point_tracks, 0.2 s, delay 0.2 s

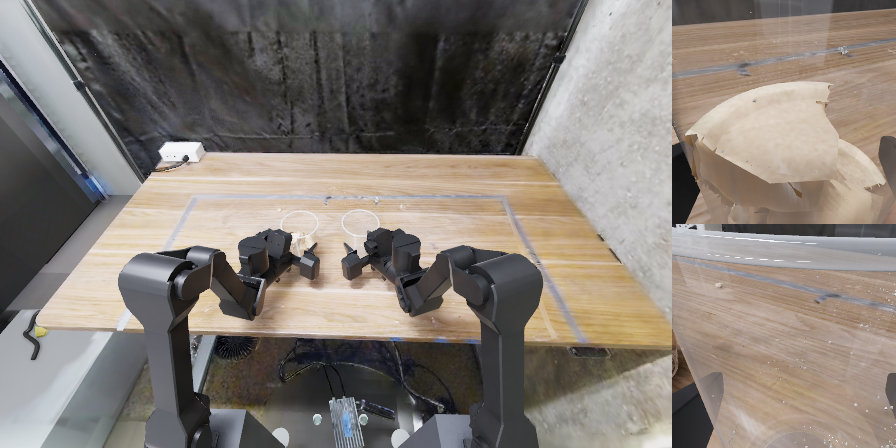R 60 43 771, -54 -45 72, 84 -40 38, 73. L -90 46 769, 49 -47 74, 87 34 -36, 73. Camera 642, -1 -69 -72
0: (388.2, 264.8, 0.685)
1: (344.0, 247.6, 0.753)
2: (372.1, 233.1, 0.789)
10: (273.0, 267.1, 0.681)
11: (316.9, 247.5, 0.752)
12: (288.1, 235.0, 0.786)

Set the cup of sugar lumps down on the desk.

0: (392.2, 269.4, 0.675)
1: (345.0, 252.9, 0.741)
2: (377.0, 236.0, 0.782)
10: (268.9, 272.1, 0.671)
11: (315.8, 252.8, 0.740)
12: (282.7, 238.2, 0.779)
